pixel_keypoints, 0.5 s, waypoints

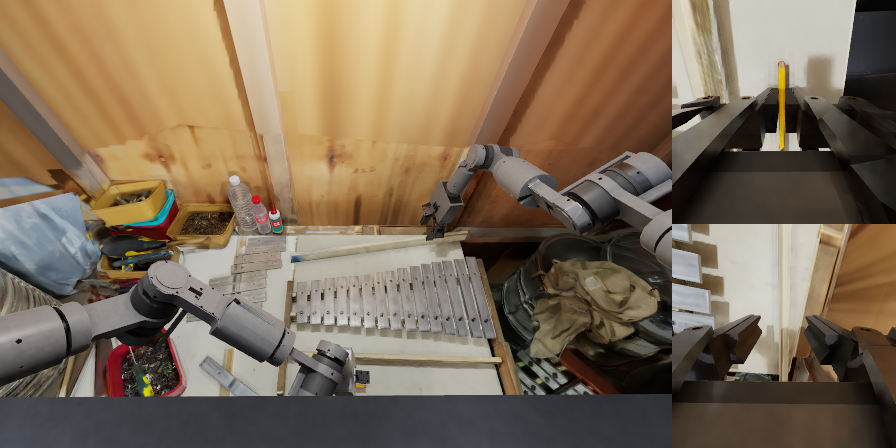R 304 18 1068, -10 53 84, -15 -85 51, 49. L 42 428 849, 14 58 80, -3 81 -58, 6. Base. Camera 970, 0 -59 -80

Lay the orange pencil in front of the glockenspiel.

R604478500593522500587495500 L511730512516756504516728517 B500500500
